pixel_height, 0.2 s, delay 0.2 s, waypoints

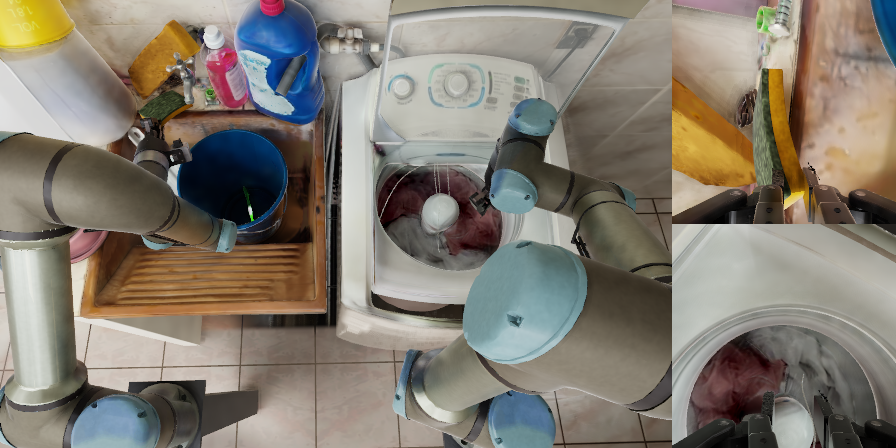R 366 935 386, 6 99 -14, -86 -2 -50, 32. L -453 962 620, -21 45 87, 9 89 -44, 16. Camera 991, 1 94 34, 100 -1 0

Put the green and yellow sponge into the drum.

R527176161461558533508 L153143101501499499484
